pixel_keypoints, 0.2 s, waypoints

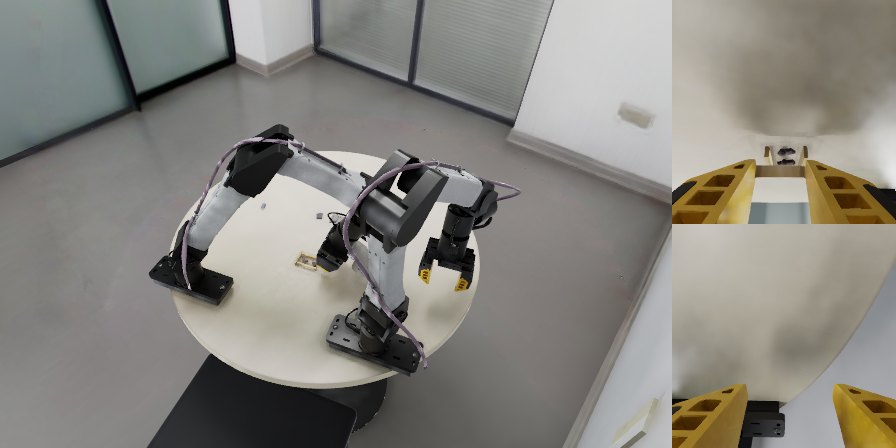R 237 128 1015, -7 83 56, 94 24 -24, 56. L -21 85 1121, -39 53 75, -37 66 -65, 32. Camera 877, 0 -71 -70

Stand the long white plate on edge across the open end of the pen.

R618521500587578501624594499 L511518507486564507494545503
